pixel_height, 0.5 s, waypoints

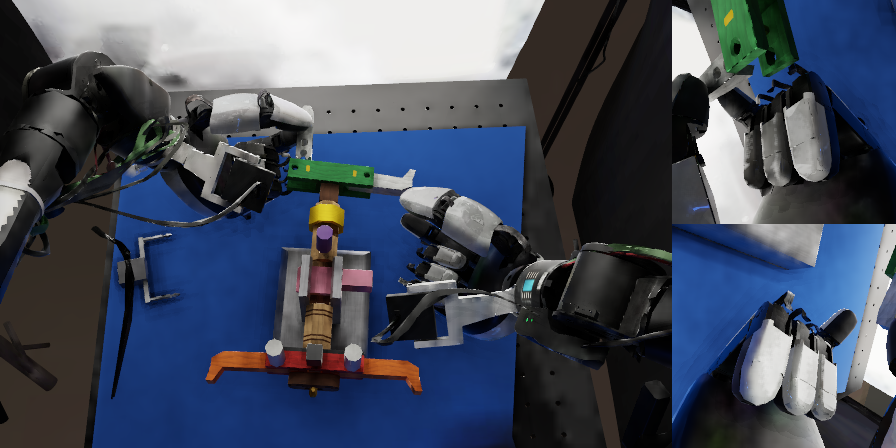R 76 601 321, -28 5 96, -5 -100 4, 23, tips 46 99 66, 49 49 71, 27 75 4, 40 74 -11, 54 71 -26. L -35 595 420, 66 4 75, -2 100 -3, 11, tips 31 -93 68, 27 -57 71, 13 -73 13, 26 -76 -3, 41 -77 -15. Camera 684, 0 89 46, 100 0 0

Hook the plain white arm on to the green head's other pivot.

R458194089460544534506t500500500i500501500 L304126092499500503489t500500500m500500500
